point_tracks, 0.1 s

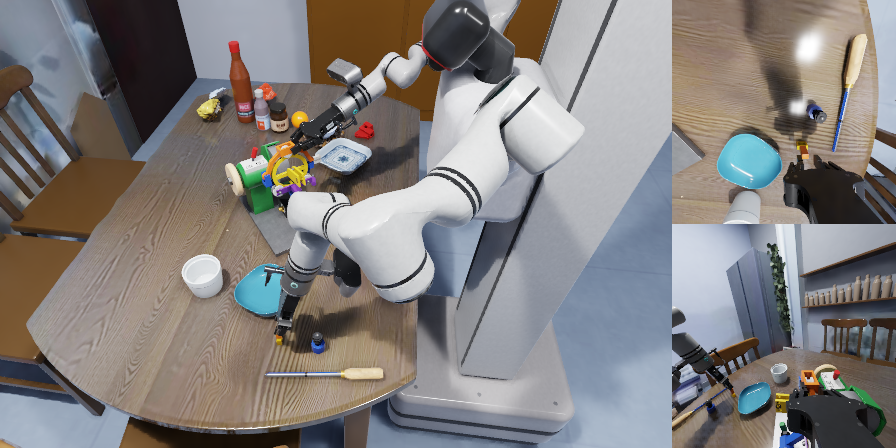R -100 -185 1002, -78 62 -12, -52 -52 68, 24. L -112 198 846, -29 68 67, 2 71 -71, 26. Camera 807, -1 -70 -71
0: (333.3, 116.6, 1.017)
1: (298.3, 149.9, 0.987)
2: (290.0, 142.7, 1.017)
10: (293.6, 288.5, 0.765)
11: (279.3, 333.1, 0.829)
12: (281.0, 313.2, 0.862)

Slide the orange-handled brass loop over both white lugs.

0: (333.3, 116.5, 1.016)
1: (296.0, 148.0, 0.995)
2: (292.2, 144.7, 1.009)
10: (292.8, 290.5, 0.768)
11: (278.0, 334.3, 0.833)
12: (279.9, 314.7, 0.865)
